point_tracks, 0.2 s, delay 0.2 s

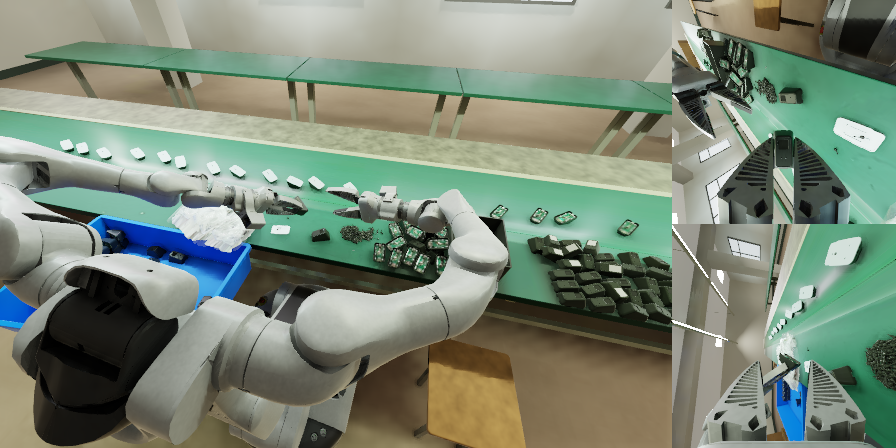R -8 -78 909, -85 -15 50, 24 73 64, 86. L -147 -55 945, 70 10 71, -66 47 58, 34. Camera 751, 1 -70 -71
0: (365.2, 205.7, 0.850)
1: (329.8, 189.1, 0.875)
2: (337.4, 213.1, 0.943)
10: (265.8, 203.5, 0.860)
11: (291.0, 212.4, 0.961)
12: (299.6, 204.7, 0.929)

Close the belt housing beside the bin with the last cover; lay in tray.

0: (365.2, 205.8, 0.850)
1: (329.7, 189.1, 0.875)
2: (337.3, 213.2, 0.944)
10: (264.7, 202.0, 0.860)
11: (290.6, 211.0, 0.958)
12: (297.5, 204.4, 0.934)
